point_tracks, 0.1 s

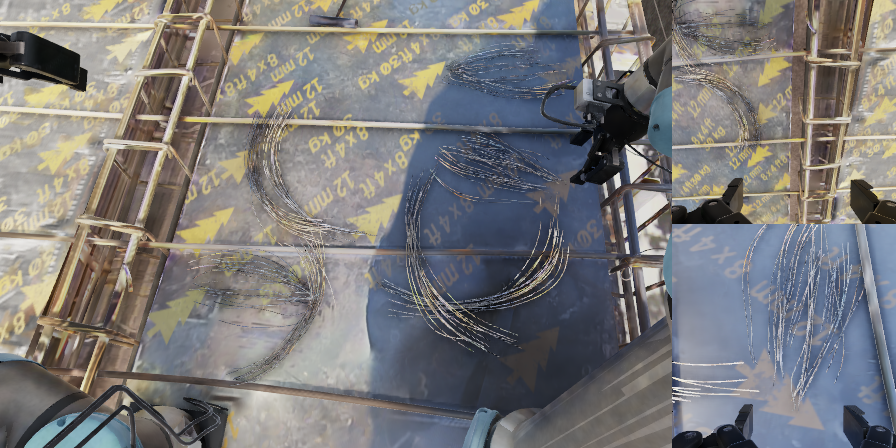R 420 -109 786, -9 39 92, 20 -89 40, 75. L -306 -153 469, 9 -5 99, -99 -11 8, 87. Camera 767, -6 -42 -91
0: (623.0, 120.0, 0.676)
1: (577.2, 185.0, 0.766)
2: (576.5, 139.2, 0.805)
10: (-71.5, 34.3, 0.350)
11: (-5.4, 72.8, 0.474)
12: (91.0, 81.6, 0.465)

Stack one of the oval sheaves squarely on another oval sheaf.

0: (602.8, 136.9, 0.717)
1: (561.7, 196.8, 0.808)
2: (561.8, 152.7, 0.846)
